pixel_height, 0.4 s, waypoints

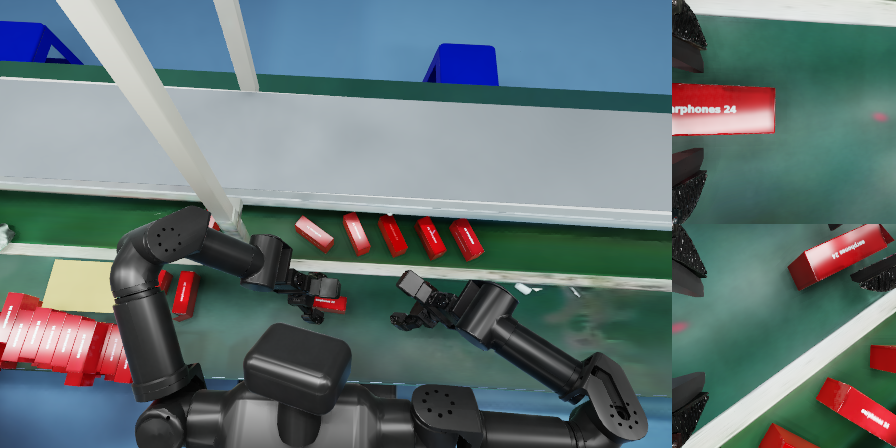R 195 1167 204, -35 91 24, 58 0 82, 64. L -18 1229 219, 41 91 -6, -13 0 -99, 64. Camera 1277, 1 94 35, 100 -1 0

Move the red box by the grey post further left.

R402304111500500500499 L325303042500500500462
